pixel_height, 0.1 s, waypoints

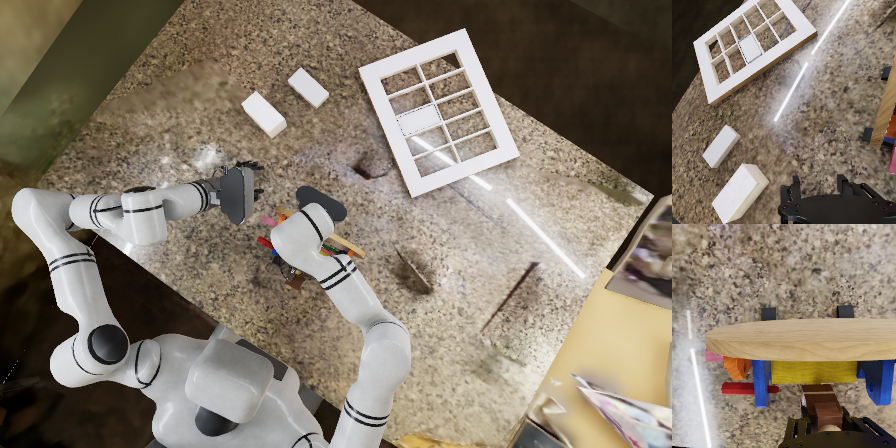R -71 1000 16, -11 98 -17, 88 1 -47, 35. L -166 1000 210, 38 86 34, -4 38 -92, 47. Camera 1163, 1 99 11, 100 -1 0

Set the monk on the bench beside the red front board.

R301266151500499499465 L255179163499500501501
